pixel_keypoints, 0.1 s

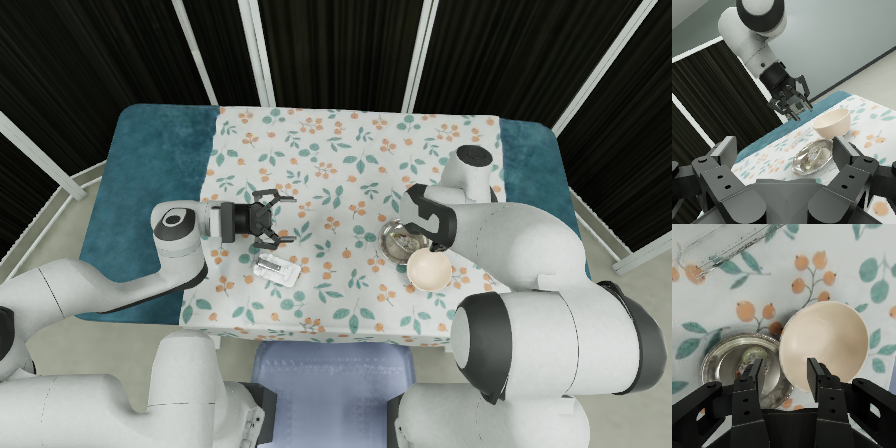R 250 40 1111, -5 52 85, -1 85 -52, 38. L -102 -11 1053, 100 1 -1, -1 99 14, 85. Camera 1144, 0 -43 -90

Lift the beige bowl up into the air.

R609485501596507503598540499 L410493498459525498459460498
